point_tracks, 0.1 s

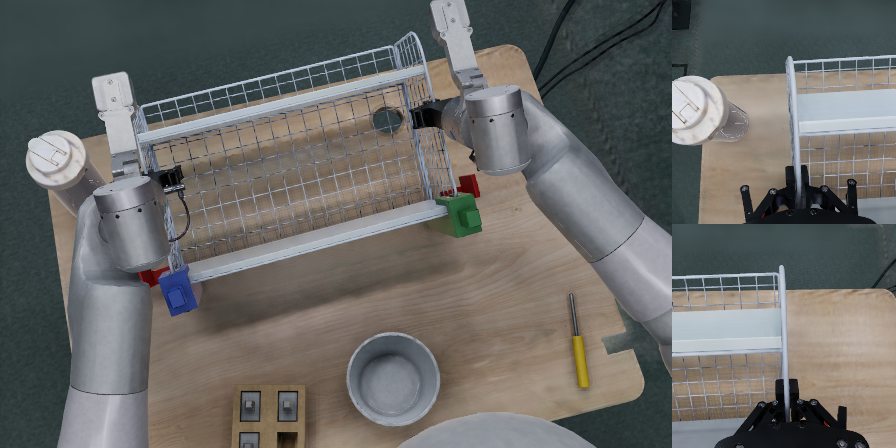R 132 -159 1129, -17 -24 96, 96 -26 10, 4. L -246 -60 1086, -17 -24 96, 96 -25 10, 4. Camera 1217, 0 -31 -95
0: (460.2, 117.0, 1.014)
1: (424.6, 109.1, 1.128)
2: (441.3, 104.8, 1.130)
10: (142.4, 197.1, 0.971)
11: (156.7, 176.0, 1.087)
12: (138.7, 180.5, 1.085)

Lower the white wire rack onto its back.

0: (454.3, 101.8, 1.015)
1: (422.2, 99.5, 1.131)
2: (436.1, 96.1, 1.132)
10: (138.1, 181.3, 0.975)
11: (153.4, 166.7, 1.093)
12: (138.3, 170.3, 1.091)
